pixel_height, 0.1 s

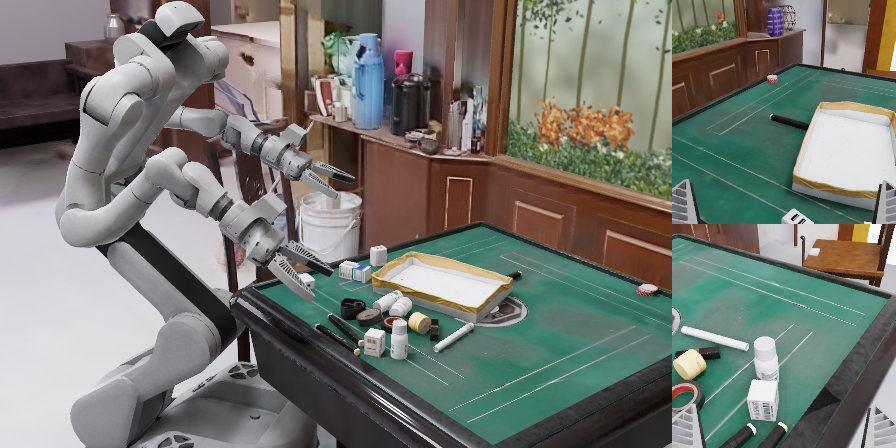R -37 687 1521, 79 57 -23, -30 3 -95, 110. L 18 642 2046, 87 37 -32, -35 2 -94, 119. Camera 847, 0 34 94, 100 0 0

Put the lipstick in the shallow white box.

R327286157502500505501 L343187205500500500499
